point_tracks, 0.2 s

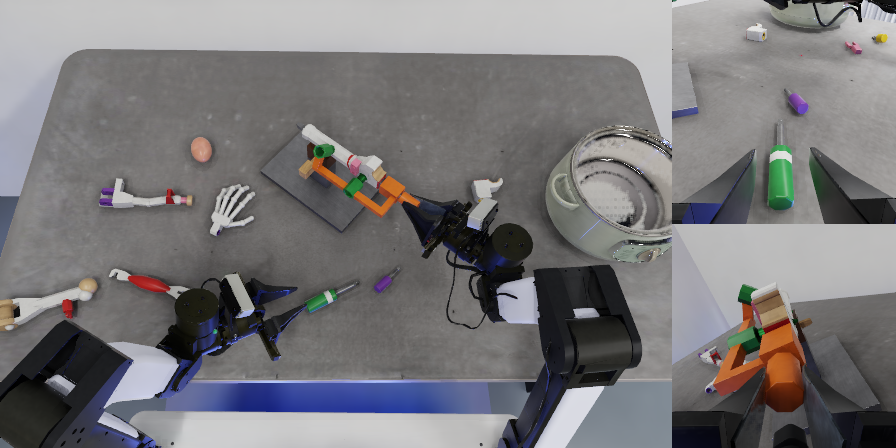R 131 -36 889, -77 -58 26, 57 -47 68, 21. L -70 130 873, 84 -27 47, 48 77 -42, 33. Camera 928, 2 -43 -90
0: (468.4, 243.6, 0.858)
1: (405.3, 208.6, 0.875)
2: (416.2, 198.5, 0.902)
10: (230.3, 324.5, 0.817)
11: (302.5, 312.4, 0.862)
12: (288.9, 286.9, 0.885)

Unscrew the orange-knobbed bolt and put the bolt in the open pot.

0: (469.0, 244.8, 0.858)
1: (408.4, 208.4, 0.887)
2: (415.2, 200.0, 0.891)
10: (230.3, 324.6, 0.817)
11: (302.6, 312.6, 0.862)
12: (288.8, 286.9, 0.885)
